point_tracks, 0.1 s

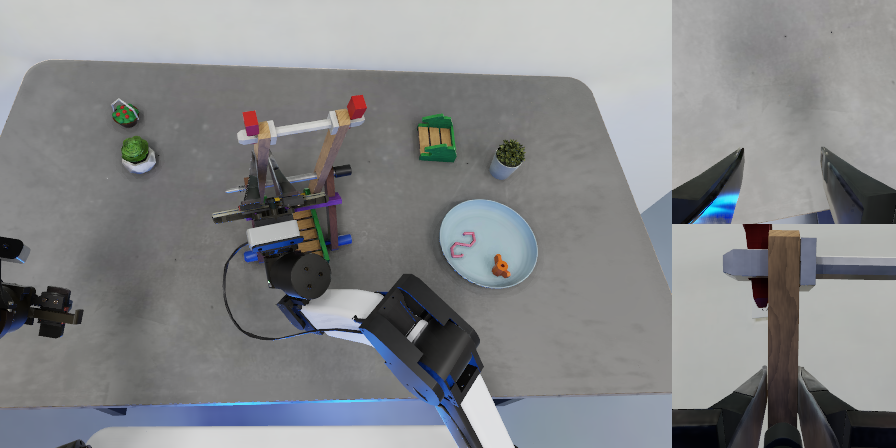R -109 -97 693, -18 -98 -6, 95 -19 23, 16. L -391 108 643, -1 7 100, 99 15 0, 47. Camera 842, 8 -48 -88
0: (277.2, 237.8, 0.701)
1: (249.5, 159.4, 0.689)
2: (273.8, 155.6, 0.697)
10: (-16.6, 314.0, 0.524)
11: (72.7, 307.4, 0.643)
12: (24.0, 299.9, 0.644)

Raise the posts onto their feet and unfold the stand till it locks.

0: (274.3, 238.4, 0.704)
1: (248.7, 160.8, 0.698)
2: (262.0, 158.1, 0.702)
10: (-16.6, 314.0, 0.524)
11: (73.1, 307.5, 0.643)
12: (23.7, 299.8, 0.644)
